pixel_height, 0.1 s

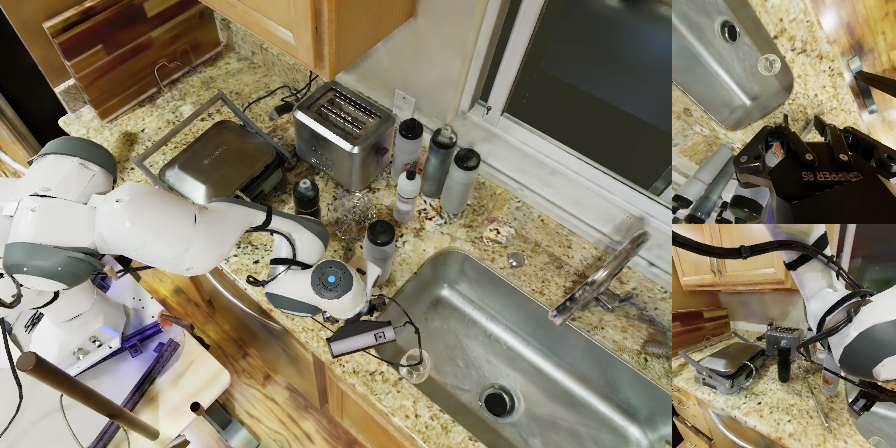R 46 1074 433, 17 96 20, -96 21 -18, 47. Camera 1436, -1 84 54, 100 1 0

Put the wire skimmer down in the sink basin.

R344308345514523509495
